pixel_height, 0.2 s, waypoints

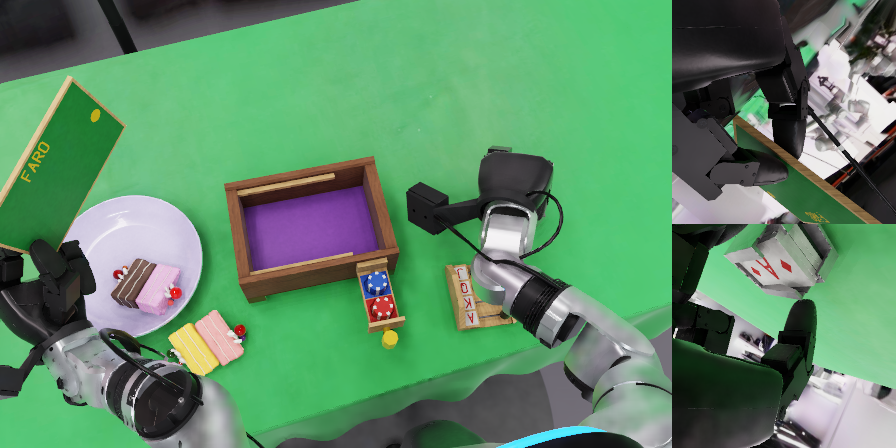R 229 727 355, 36 92 18, 0 -19 98, 63, tips 11 42 133, 10 116 129, -32 41 64. L -303 550 221, 33 -73 59, 87 0 -49, 5, tips 7 -79 119, 7 -91 127, -39 -44 57. Camera 771, 0 92 40, 100 0 0

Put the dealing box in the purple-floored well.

R502201035500501500508t500501500i500499500 L036241221500500500495i500499500
